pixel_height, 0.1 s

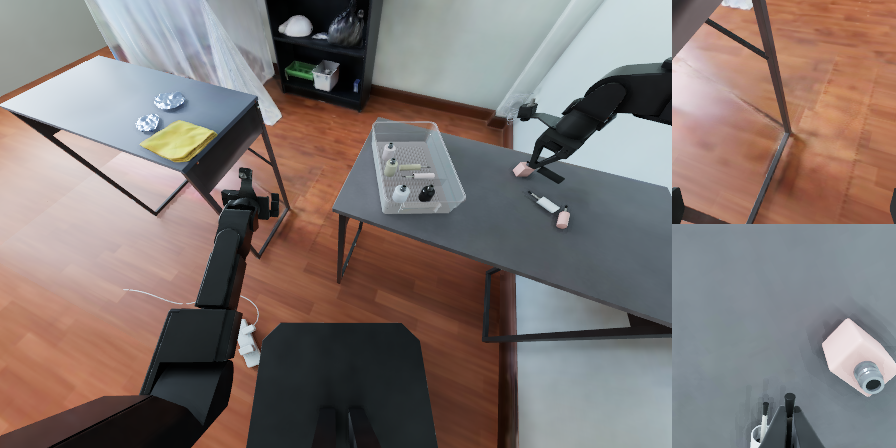R 484 371 383, 1 100 -1, 79 0 62, 3. L -233 511 393, -7 52 85, 99 13 0, 99. Base. Camera 439, 0 87 50, 100 -1 0

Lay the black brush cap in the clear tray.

R535163070499499500497
